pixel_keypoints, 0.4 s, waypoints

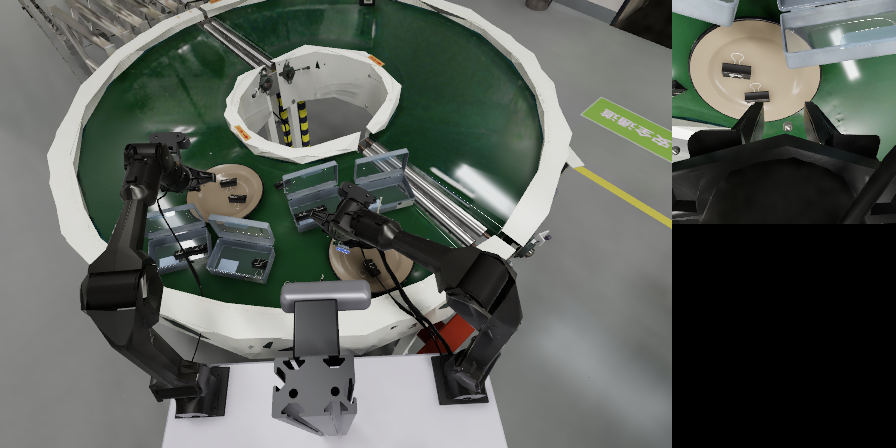R 10 27 888, -7 16 98, -89 -46 1, 36. L -370 -92 881, -10 13 99, -99 9 -11, 34. Camera 877, -2 -54 -84

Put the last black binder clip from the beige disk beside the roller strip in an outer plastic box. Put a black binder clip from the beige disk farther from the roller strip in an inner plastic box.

R519526480529549475509525488 L363421581370434576392435569
